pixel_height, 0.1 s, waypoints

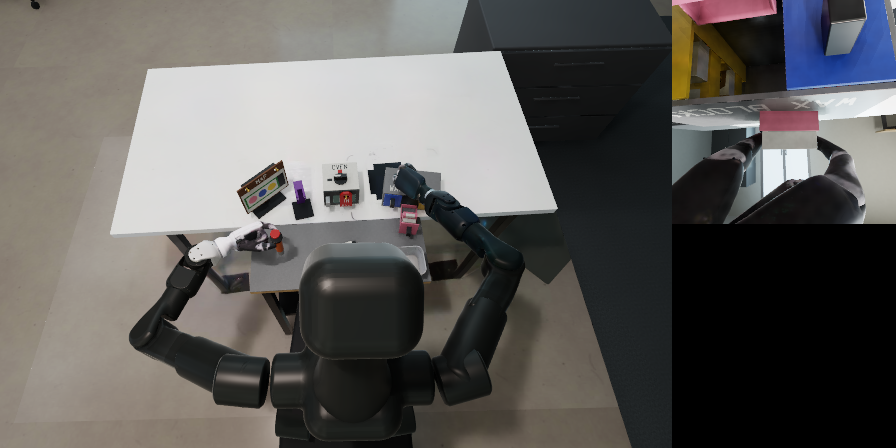R 218 1070 734, 21 55 81, -96 -4 28, 40, tips 0 89 169, 0 147 180, -12 94 122, -29 102 125, -46 106 121. L -181 1006 475, 91 2 -41, 41 -1 91, 22, tips -2 108 157, -2 156 162, 11 110 106, 31 106 108, 49 108 108. Camera 1174, -1 89 46, 100 1 0

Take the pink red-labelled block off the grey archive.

R409173122499499501460r500500500 L277241168500500500478t500499500i500499500
